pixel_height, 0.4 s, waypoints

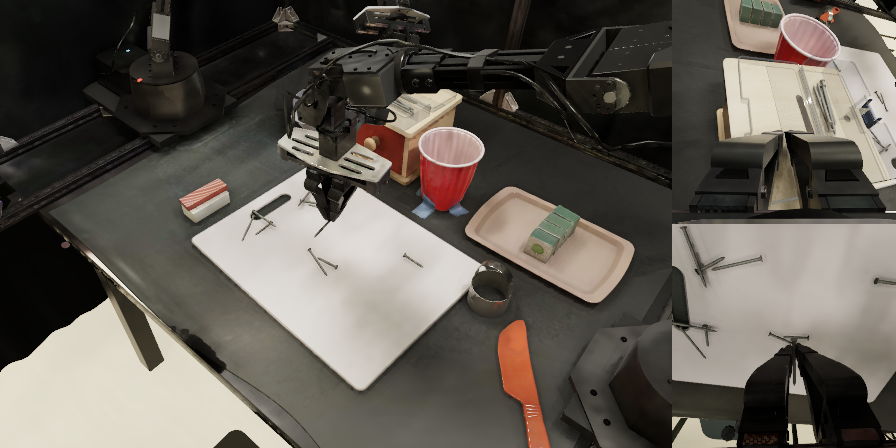R -7 538 553, 0 100 1, 85 0 -52, 2. L 119 495 853, 24 58 -78, -79 -35 -50, 0. Camera 619, 0 71 70, 100 0 0

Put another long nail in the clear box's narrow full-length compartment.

R350154135506453502498 L402080116501501502500
